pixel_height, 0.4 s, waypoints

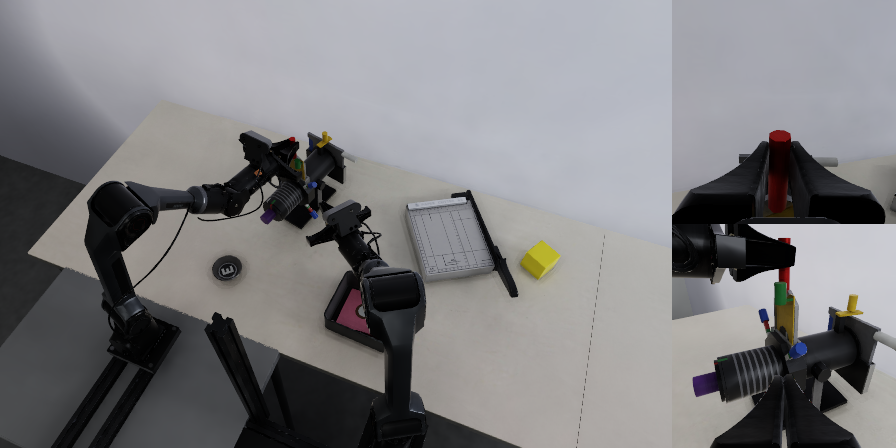R -27 969 730, -51 14 85, 86 -2 52, 0. L -107 891 857, 58 9 81, 81 0 -58, 14. Camera 1154, 0 82 58, 100 0 0

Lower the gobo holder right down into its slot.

R324208185 L293157223500500501486
